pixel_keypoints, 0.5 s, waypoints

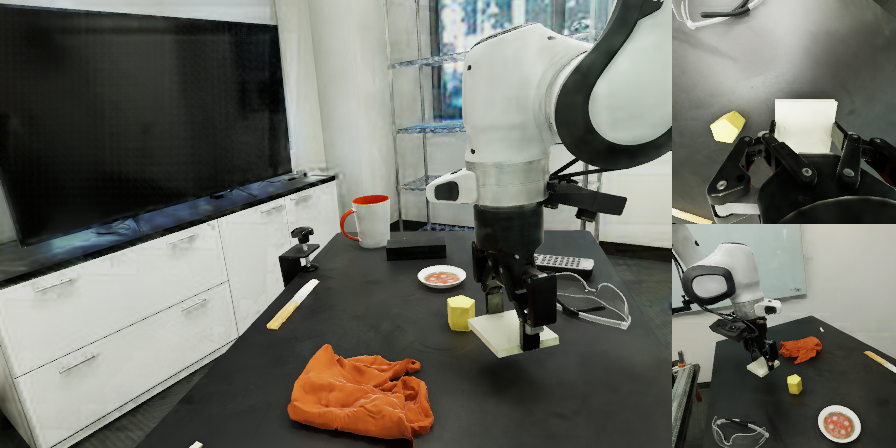R 219 132 548, 14 95 28, 16 26 -95, 75. Camera 362, -11 -95 -29

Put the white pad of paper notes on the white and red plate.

R610442827607537765621553861
